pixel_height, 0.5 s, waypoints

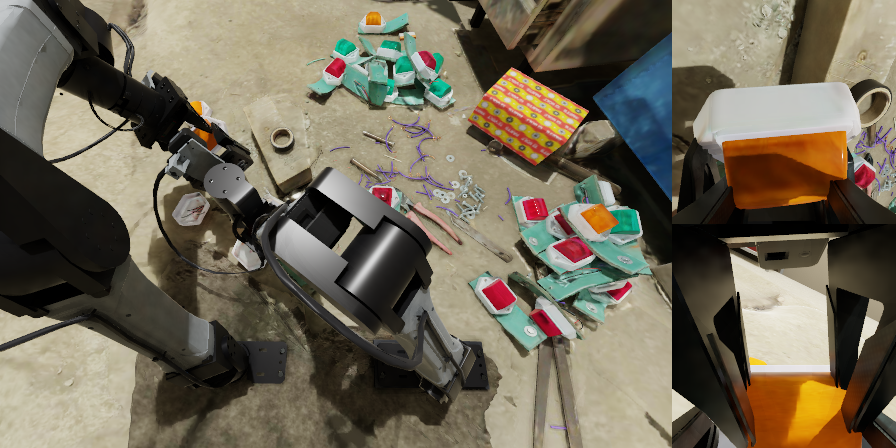R -249 410 334, -55 -4 83, 77 -41 49, 63. L -249 397 333, 40 89 21, 71 -44 55, 38. Camera 563, 1 93 37, 100 -1 0

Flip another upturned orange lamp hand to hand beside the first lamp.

R208142145499501496459 L202139163497499500462
